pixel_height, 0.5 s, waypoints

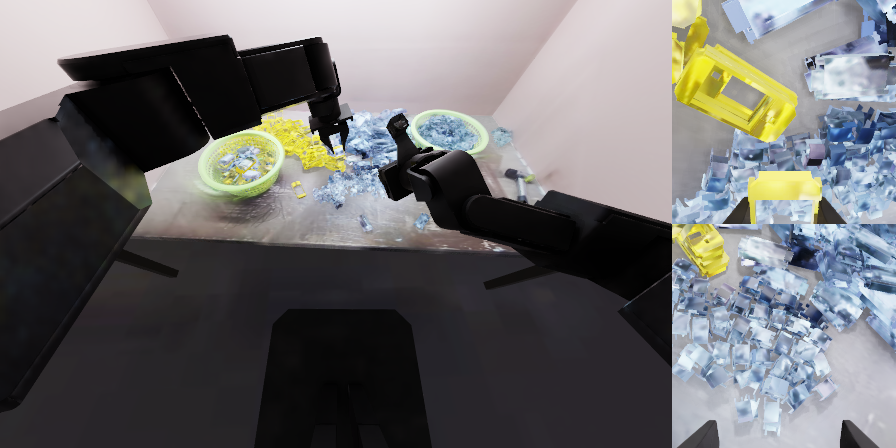R 127 320 318, -18 66 72, 88 -22 42, 49. L 5 349 439, 24 97 -5, 96 -22 19, 27. Base. Camera 441, 0 87 49, 100 0 0

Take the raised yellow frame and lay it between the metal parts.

R377159132503503493497 L344143101496487491487 B500500501
